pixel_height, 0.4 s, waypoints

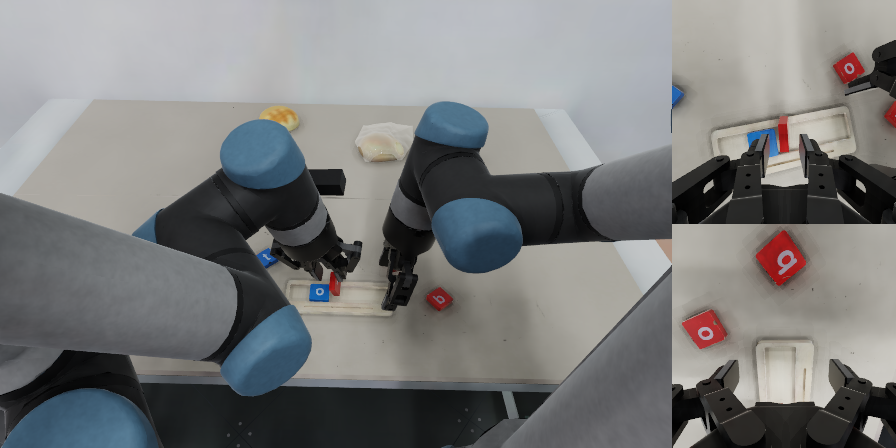R 88 548 434, -17 99 0, -3 -1 -100, 80. L -6 525 438, 23 94 25, 96 -18 -21, 28. Camera 593, 1 70 72, 100 -1 0

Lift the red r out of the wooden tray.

R385294017500500499499 L332277048499496499499
